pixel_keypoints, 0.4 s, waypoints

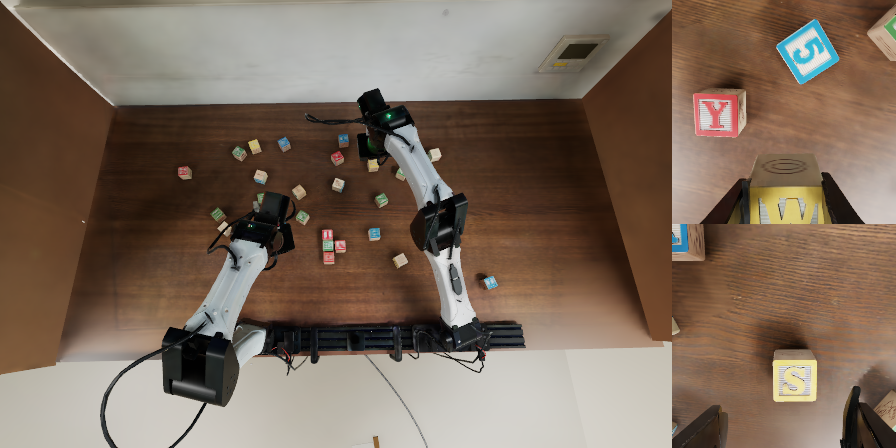R 110 -209 946, -4 5 100, 99 -13 4, 54. L -158 48 861, -8 10 99, 96 -26 10, 30. Camera 933, 0 -30 -95

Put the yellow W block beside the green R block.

R545376504525398504552393503 L462513497469513496462515500
